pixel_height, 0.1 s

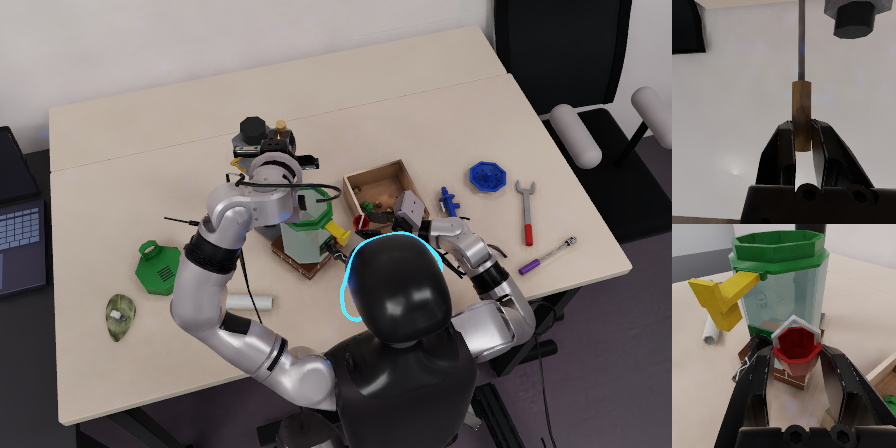R 52 942 582, -95 19 25, 26 1 97, 30. L -80 653 558, 2 35 94, -100 7 0, 13. Camera 1067, 0 85 53, 100 0 0

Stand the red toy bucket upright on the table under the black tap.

R367247069497520493470 L282136414500500500487
